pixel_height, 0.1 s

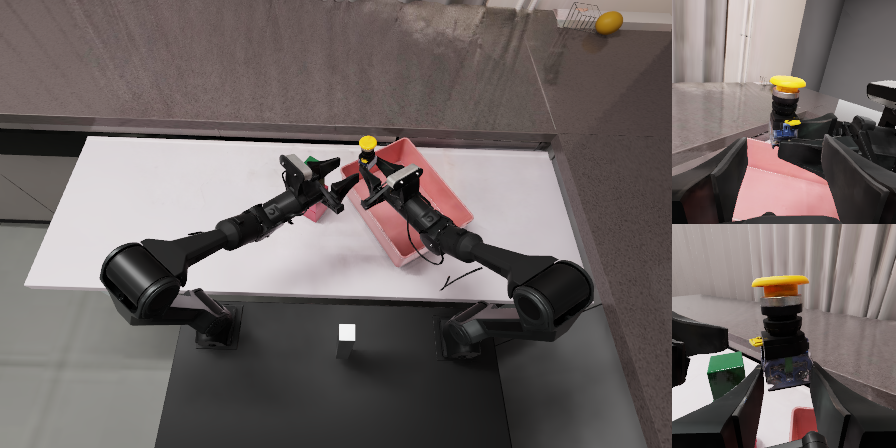R 95 670 492, -61 1 79, 79 1 61, 36. L 32 646 460, 79 2 61, 60 -17 -78, 60. Camera 933, 2 89 45, 100 -2 0

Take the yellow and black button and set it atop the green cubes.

R370166263500499500464 L348164302504496499499
